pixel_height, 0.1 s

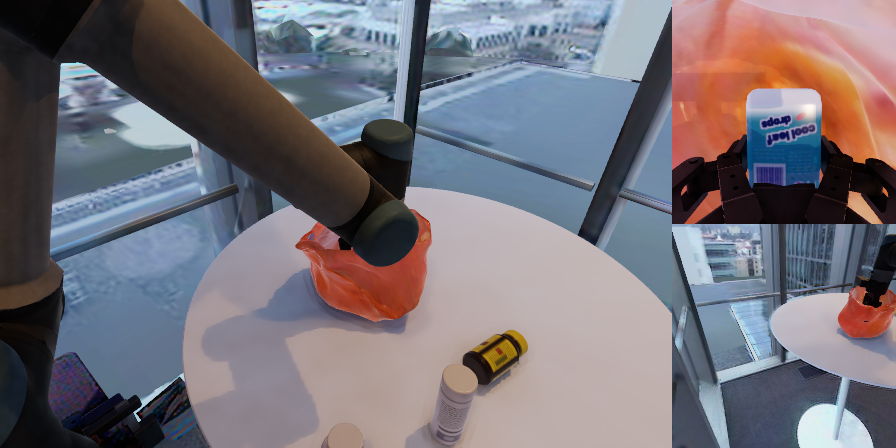R 71 483 572, -2 99 12, 99 0 15, 56. Camera 527, 0 54 84, 100 0 0

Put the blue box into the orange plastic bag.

R373273045500500500466
